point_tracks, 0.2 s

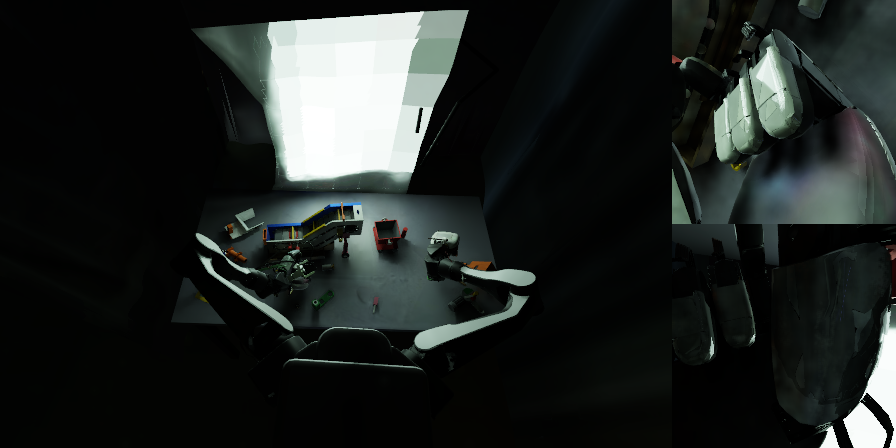R 377 128 1307, -15 43 89, -59 69 -43, 28, tips 30 98 74, 32 44 78, 27 73 8, 43 70 -3, 56 69 -17. L -142 105 1285, -13 -78 61, 38 53 76, 0, tips 28 -82 75, 28 -55 76, 22 -72 16, 38 -71 6, 54 -70 -5. Camera 1221, 2 -54 -84
0: (451.2, 246.4, 1.200)
1: (439.9, 253.6, 1.317)
2: (433.9, 262.9, 1.297)
3: (0.030, 0.098, 0.074)
4: (0.032, 0.044, 0.078)
5: (0.027, 0.073, 0.008)
6: (0.043, 0.070, -0.003)
7: (0.056, 0.069, -0.017)
10: (299.4, 281.5, 1.213)
11: (298.6, 253.9, 1.293)
12: (296.1, 251.4, 1.278)
13: (0.028, -0.082, 0.075)
14: (0.028, -0.055, 0.076)
15: (0.022, -0.072, 0.016)
16: (0.038, -0.071, 0.006)
17: (0.054, -0.070, -0.005)

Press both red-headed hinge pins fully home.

0: (451.2, 246.3, 1.200)
1: (440.1, 253.1, 1.318)
2: (433.7, 263.3, 1.296)
3: (0.030, 0.097, 0.074)
4: (0.032, 0.045, 0.078)
10: (299.8, 283.0, 1.210)
11: (298.8, 254.9, 1.289)
12: (296.3, 252.5, 1.274)
16: (0.037, -0.071, 0.006)
